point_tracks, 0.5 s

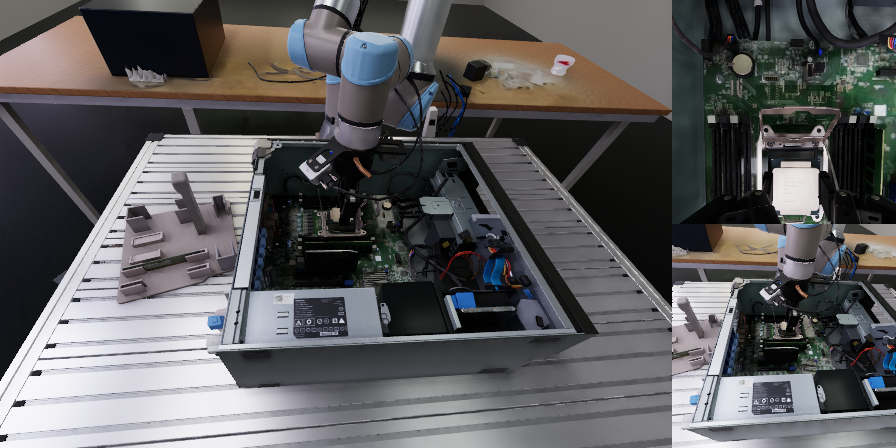R 16 -25 615, -11 69 71, 7 72 -69, 44. Camera 506, 7 -66 -75
0: (351.7, 165.2, 0.530)
1: (342.0, 202.2, 0.637)
2: (344.5, 222.8, 0.593)

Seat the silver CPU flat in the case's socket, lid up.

0: (350.9, 171.1, 0.539)
1: (342.3, 212.7, 0.632)
2: (343.2, 220.5, 0.616)
